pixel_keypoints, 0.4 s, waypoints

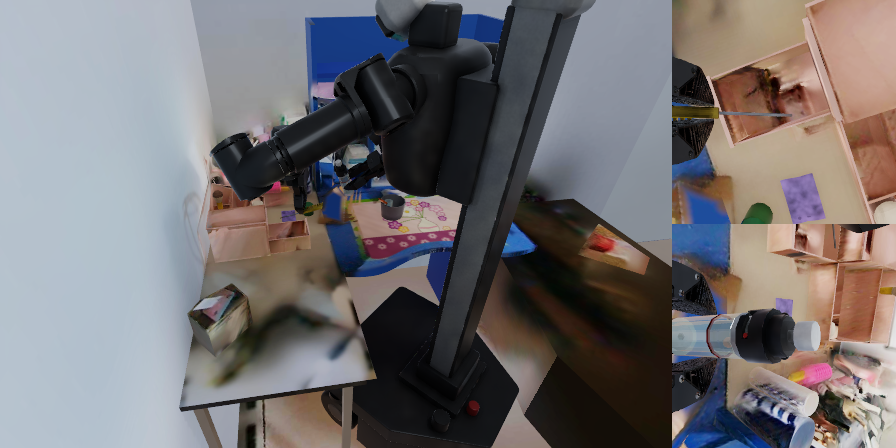R 36 -149 1370, -80 46 38, -9 -73 68, 38. L -111 -45 1205, 2 76 65, 15 -65 75, 10. Camera 795, 0 -81 -58

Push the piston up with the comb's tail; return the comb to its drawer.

R537415504510443515509436492 L461432510463478500463484505
